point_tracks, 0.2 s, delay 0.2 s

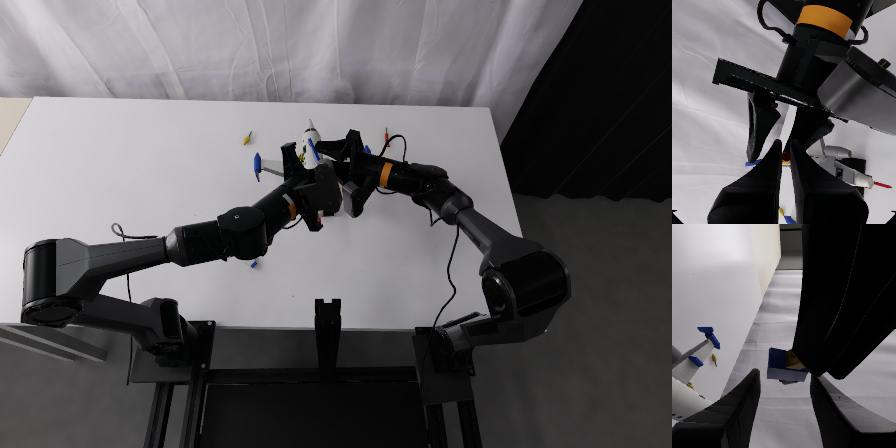R -26 -135 767, -90 -30 30, -9 -55 -83, 43. L -22 -96 719, 49 -50 71, 27 86 43, 7. Camera 918, 2 -49 -87
0: (379.3, 172.2, 0.731)
1: (324.9, 166.9, 0.793)
2: (321.2, 145.1, 0.741)
10: (286.8, 202.3, 0.633)
11: (326.0, 179.2, 0.724)
12: (322.1, 166.0, 0.713)

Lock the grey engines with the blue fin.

0: (388.8, 175.0, 0.724)
1: (333.4, 169.4, 0.787)
2: (330.1, 147.5, 0.734)
10: (286.9, 202.2, 0.633)
11: (325.5, 177.5, 0.723)
12: (322.5, 167.6, 0.714)
